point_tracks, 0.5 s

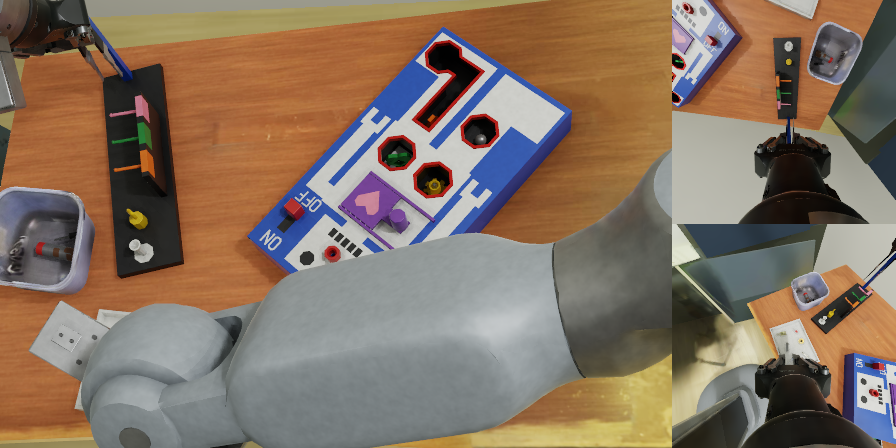R -160 150 850, -19 16 97, 48 -84 24, 17. L -247 -177 914, 11 -4 99, -97 22 12, 16. Camera 850, -19 -37 -91
0: (159.9, 390.1, 0.734)
1: (148.4, 407.6, 0.845)
2: (170.2, 371.2, 0.854)
10: (28.0, 21.2, 0.795)
11: (64.5, 47.1, 0.917)
12: (99.3, 38.0, 0.912)

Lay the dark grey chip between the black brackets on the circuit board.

0: (151.1, 386.1, 0.756)
1: (140.5, 404.5, 0.867)
2: (162.5, 368.0, 0.876)
10: (27.7, 21.4, 0.795)
11: (64.2, 47.3, 0.917)
12: (99.2, 38.2, 0.912)
